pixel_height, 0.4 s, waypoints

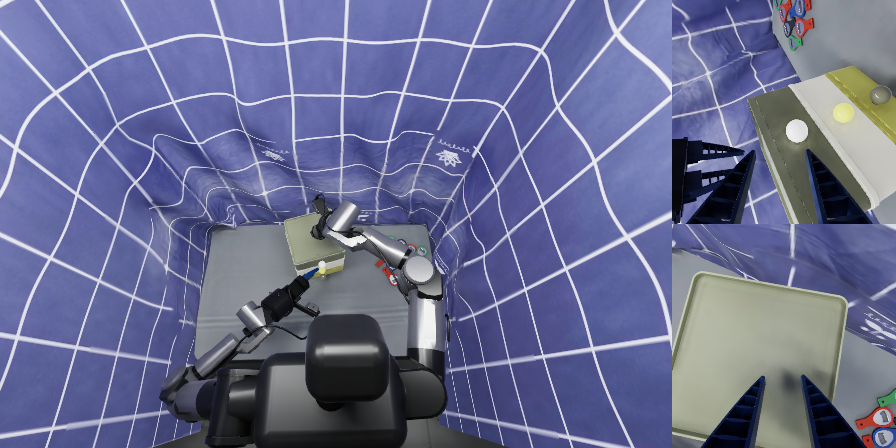R -23 1088 532, -21 91 37, 87 0 50, 33. L -61 1137 382, 63 35 69, -39 91 -12, 45. Camera 1351, 2 89 46, 100 -2 0

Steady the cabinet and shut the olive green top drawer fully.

done
